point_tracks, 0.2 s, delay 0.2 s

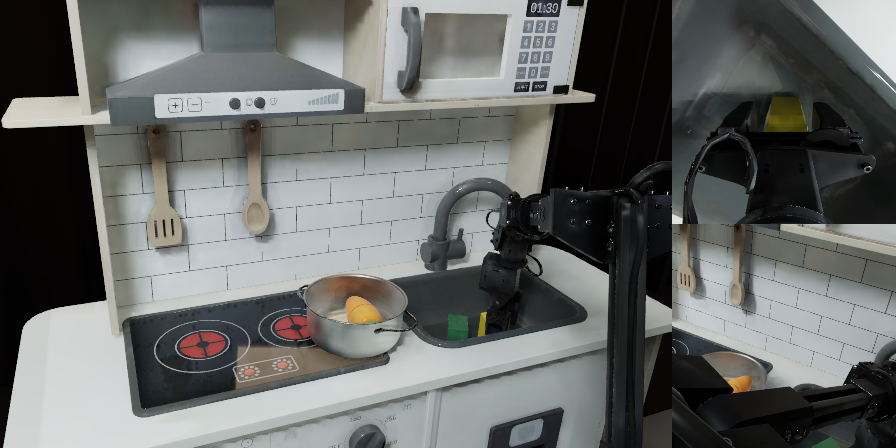R 227 136 801, -4 93 37, -50 30 -81, 52. Camera 385, 3 -93 -37
0: (516.0, 243.0, 0.757)
1: (509.2, 312.7, 0.830)
2: (495.2, 335.8, 0.772)

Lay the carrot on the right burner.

0: (523.0, 204.2, 0.735)
1: (517.2, 279.0, 0.809)
2: (499.0, 299.7, 0.753)
